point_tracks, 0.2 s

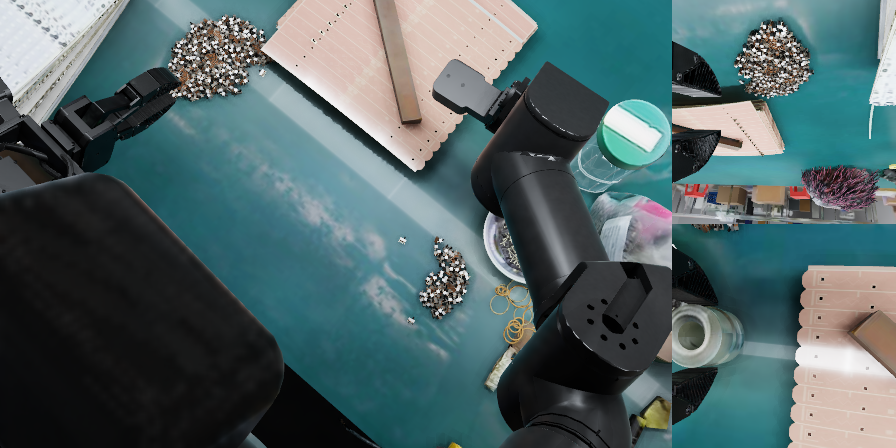R 224 -71 1144, -1 17 99, 58 -80 14, 56. L -216 -169 1057, 61 -52 59, 35 -49 -80, 30. Camera 1158, 0 -17 -99
0: (519.2, 149.3, 1.026)
1: (484.4, 194.4, 1.138)
2: (515.0, 150.0, 1.149)
10: (90.1, 133.4, 0.986)
11: (168.6, 77.6, 1.037)
12: (161.1, 102.1, 1.077)

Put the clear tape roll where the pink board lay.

0: (520.5, 148.3, 1.025)
1: (493.8, 181.4, 1.141)
2: (508.0, 160.9, 1.146)
10: (90.0, 133.5, 0.986)
11: (168.6, 77.9, 1.038)
12: (161.1, 102.2, 1.077)
